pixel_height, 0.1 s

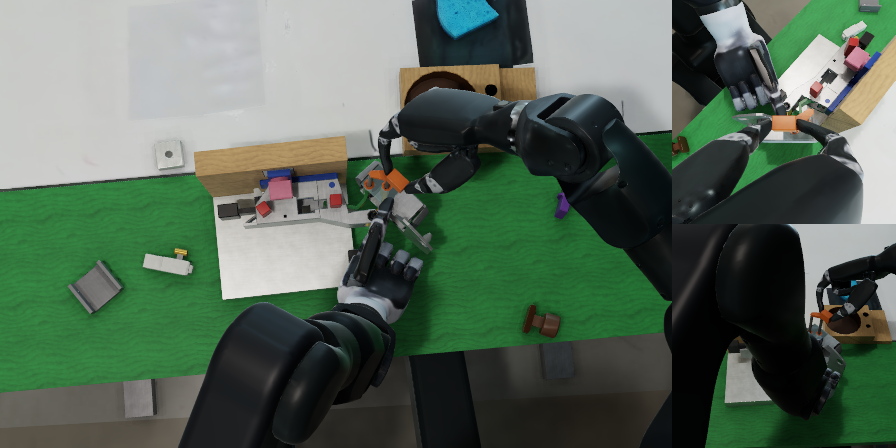R 70 1024 183, -36 81 -47, -73 7 68, 22, tips 7 97 172, 8 138 186, -6 94 121, -25 98 124, -43 98 120. L 59 1117 163, 24 -1 97, -2 100 2, 54, tips 5 106 165, 5 181 167, 14 113 108, 34 116 106, 51 119 104. Camera 1218, 0 99 13, 100 0 0

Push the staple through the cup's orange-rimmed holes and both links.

R397180185500500500478t500500500i500500500l500500500 L385209101500500500453t500500500i500500500
